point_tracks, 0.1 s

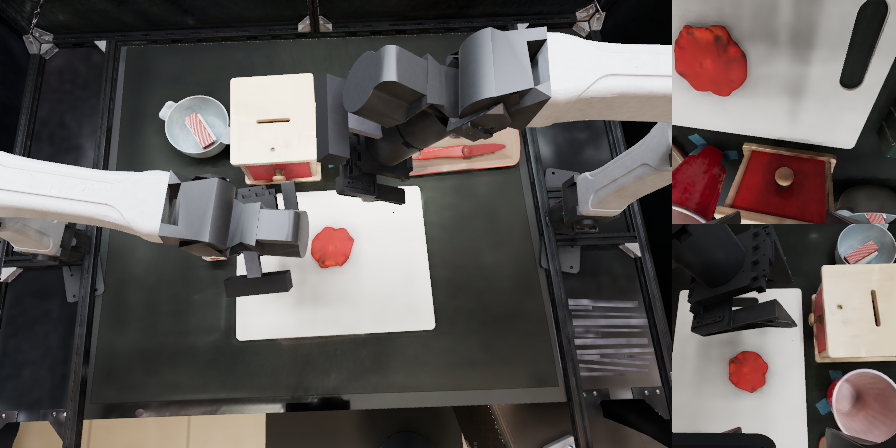R 48 -73 572, -53 22 82, -3 -97 24, 74. L -112 -57 645, 14 -12 98, -98 12 16, 74. Camera 735, -1 -24 -97
0: (428.3, 141.7, 0.474)
1: (370.6, 204.8, 0.561)
2: (367.3, 144.2, 0.584)
10: (240.1, 193.0, 0.528)
11: (241.1, 193.4, 0.653)
12: (295.5, 185.6, 0.638)

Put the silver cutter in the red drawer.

done
